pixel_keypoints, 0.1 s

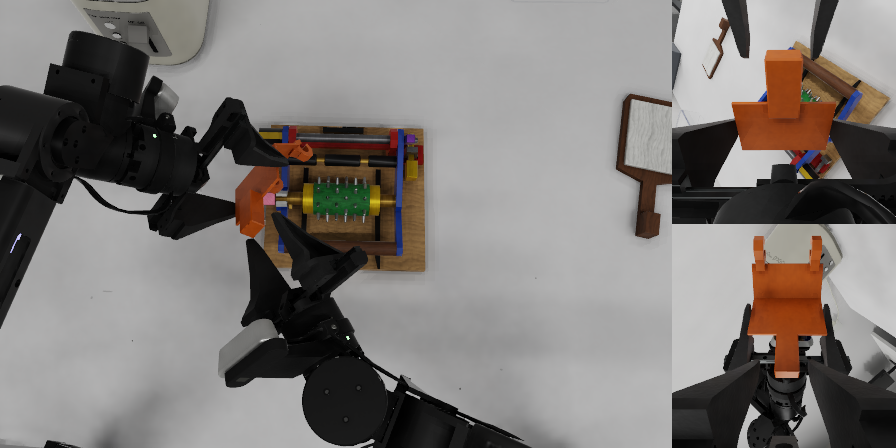R -67 12 530, -48 -82 31, -63 57 53, 42. L -84 -40 571, 72 14 68, -62 58 53, 80. Camera 759, 0 -24 -97

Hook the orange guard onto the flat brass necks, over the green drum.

R485668508446480503409537508 L315407500406469482437418519
